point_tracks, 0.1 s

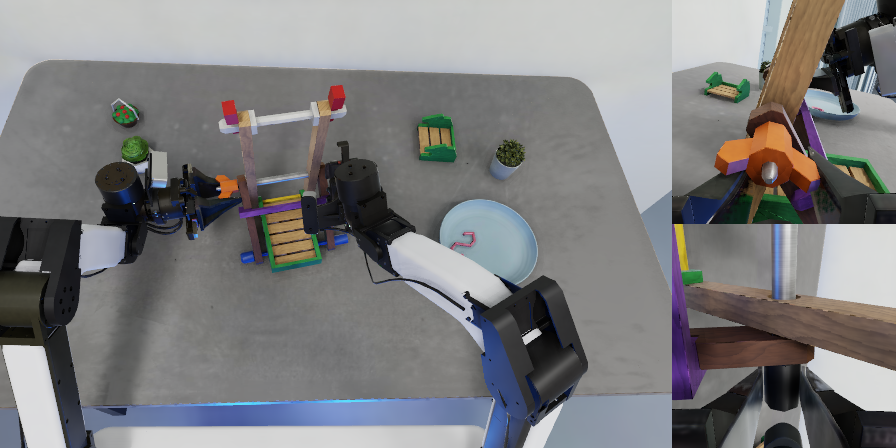R -2 -96 858, -27 -50 82, -5 -84 -53, 21. L -182 -52 835, 97 -16 19, 24 76 -61, 31. Camera 842, 8 -48 -88
0: (355.2, 201.6, 0.759)
1: (335.7, 181.0, 0.869)
2: (334.5, 160.4, 0.847)
10: (162.1, 204.6, 0.811)
11: (234.5, 205.1, 0.819)
12: (231.3, 184.3, 0.850)

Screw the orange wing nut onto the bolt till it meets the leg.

0: (355.2, 201.6, 0.759)
1: (335.4, 175.8, 0.863)
2: (334.8, 165.8, 0.852)
10: (158.6, 200.8, 0.805)
11: (232.1, 201.6, 0.819)
12: (227.6, 176.8, 0.836)
